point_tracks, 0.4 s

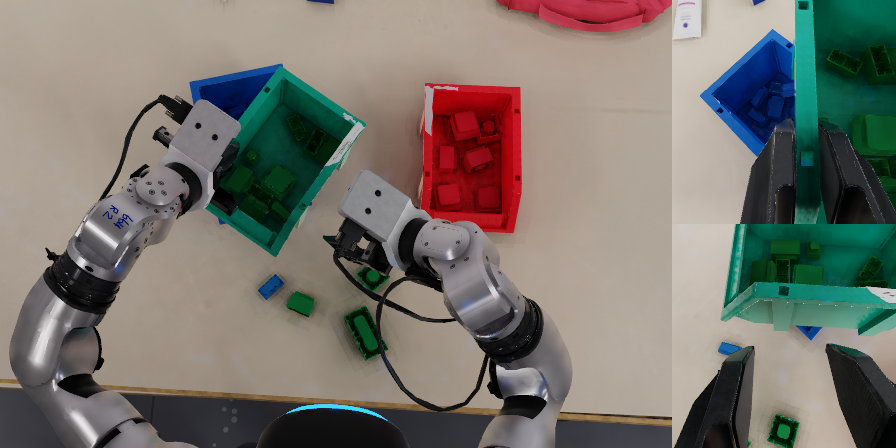R 6 -1 934, -70 -19 69, 48 -84 26, 39. L -120 -88 966, 36 -46 81, 82 57 -5, 11. Camera 1067, 0 -28 -96
0: (427.6, 245.6, 0.851)
1: (328.2, 246.2, 0.927)
2: (354.3, 199.9, 0.942)
10: (172.2, 191.7, 0.869)
11: (239.4, 152.7, 0.965)
12: (216.5, 137.0, 0.966)

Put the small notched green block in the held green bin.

0: (406.7, 285.5, 0.896)
1: (314.3, 289.8, 0.973)
2: (338.0, 242.2, 0.989)
10: (172.4, 191.7, 0.869)
11: (235.3, 149.9, 0.965)
12: (220.6, 139.8, 0.966)
